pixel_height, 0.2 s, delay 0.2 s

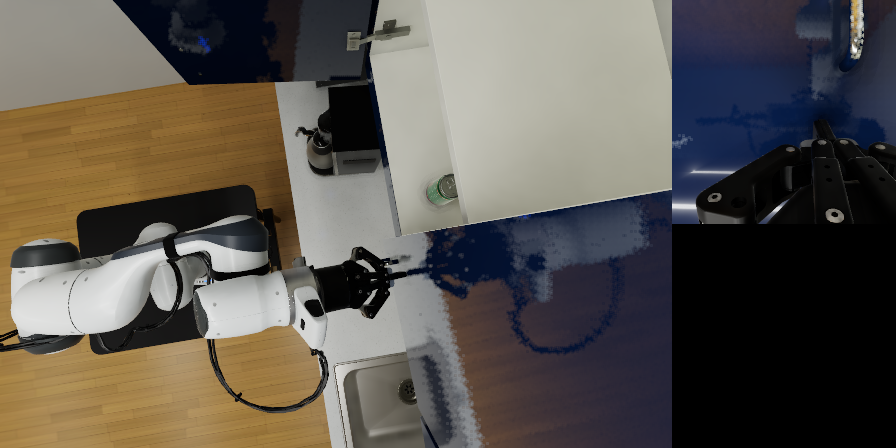R 117 620 -51, 92 37 14, -15 1 99, 0. Camera 1394, 0 100 7, 100 0 0

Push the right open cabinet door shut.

R409271781502498498500
